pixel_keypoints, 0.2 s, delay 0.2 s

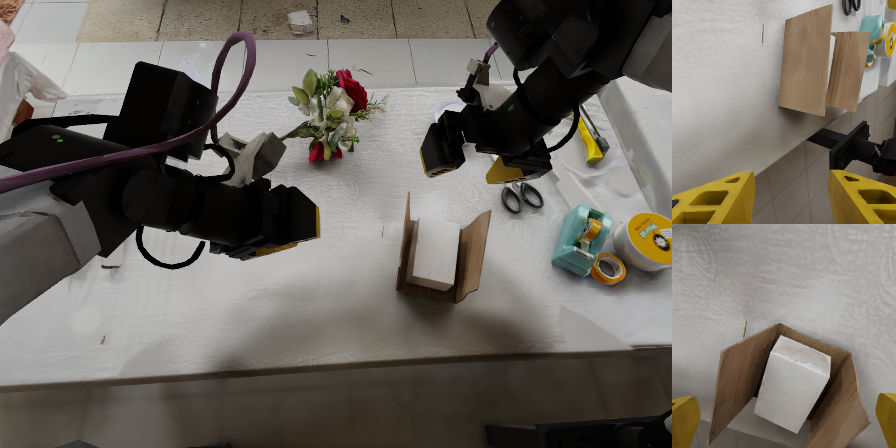R 173 -69 511, -32 43 84, 94 5 33, 93. L -41 12 438, 71 22 67, 71 -27 -65, 38. Camera 556, 3 -44 -90

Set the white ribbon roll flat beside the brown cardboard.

R700303544598390532659377553 L283482367415510442374525433
